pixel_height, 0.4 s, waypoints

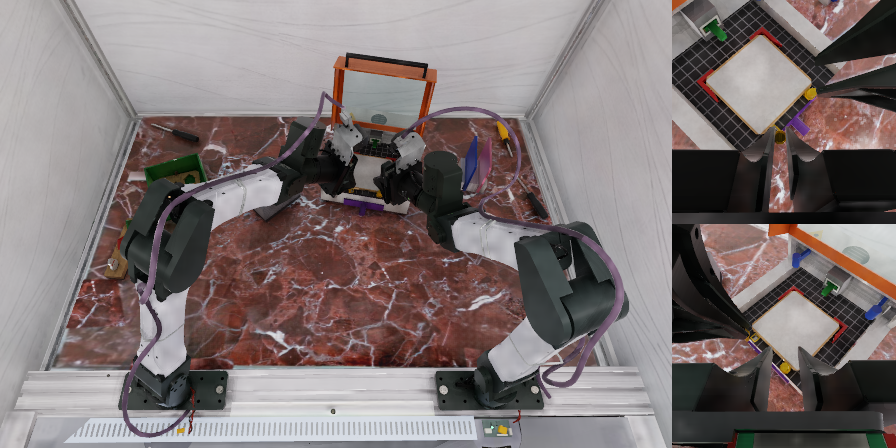R 112 718 548, -53 30 80, 83 -2 56, 27. L 42 739 554, 73 51 44, 54 -5 -84, 9. Camera 857, 1 86 51, 100 -1 0

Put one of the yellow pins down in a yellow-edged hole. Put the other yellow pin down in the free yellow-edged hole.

R383176140499500500501 L352177116505499503491
